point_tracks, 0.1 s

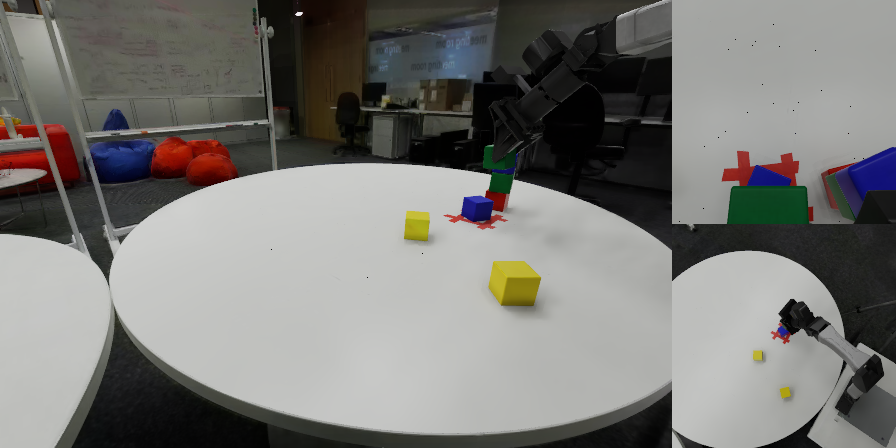R 375 -151 732, -43 47 77, 79 -23 58, 47. Camera 303, -1 -92 -39
0: (553.4, 118.1, 0.640)
1: (495.7, 158.4, 0.713)
2: (510.2, 155.2, 0.751)

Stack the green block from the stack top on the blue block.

0: (544.0, 125.2, 0.630)
1: (488.4, 160.0, 0.724)
2: (505.4, 157.7, 0.746)
